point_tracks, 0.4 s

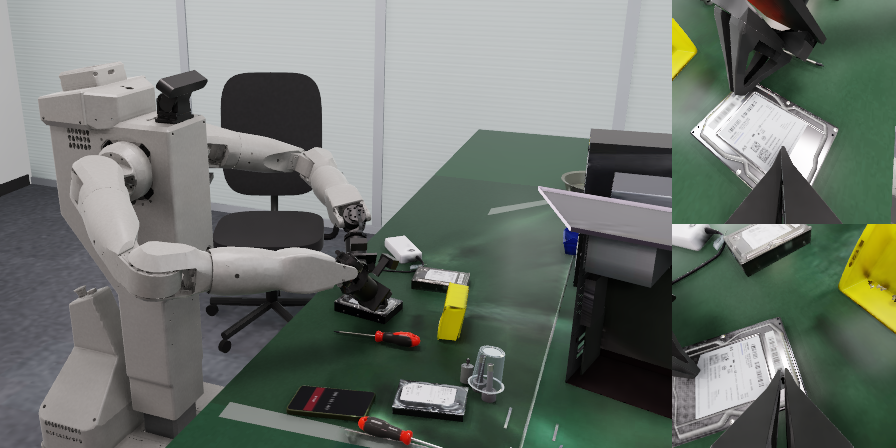R 118 203 1903, 47 46 75, 66 38 -65, 4. L 60 171 1982, 5 88 -48, -100 2 -5, 0. Base. Camera 884, 0 -94 -34
0: (361.5, 285.7, 1.813)
1: (379.6, 302.8, 1.911)
2: (386.3, 307.2, 1.895)
10: (356.2, 248.6, 2.039)
11: (355.0, 289.8, 1.981)
12: (362.7, 289.6, 1.982)
base: (0.000, 0.000, 0.000)

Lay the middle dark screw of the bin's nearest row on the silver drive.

0: (361.2, 286.3, 1.810)
1: (377.6, 302.6, 1.912)
2: (388.3, 309.5, 1.886)
10: (356.1, 248.7, 2.039)
11: (354.9, 289.9, 1.981)
12: (362.6, 289.7, 1.982)
base: (0.000, 0.000, 0.001)
